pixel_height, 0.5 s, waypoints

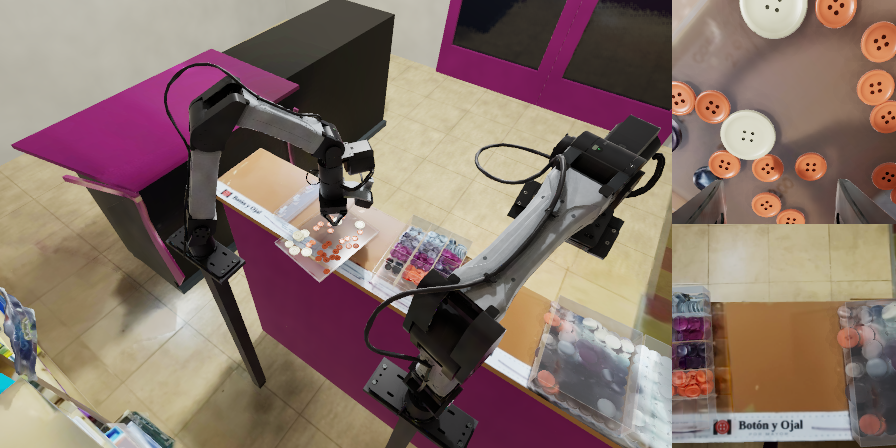R 368 504 420, 29 87 39, 80 0 -60, 98. L -1 776 690, 5 100 2, 4 2 -100, 45. Camera 827, 0 76 65, 100 0 0

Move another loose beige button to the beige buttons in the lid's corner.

R555228323 L339213041500496501501
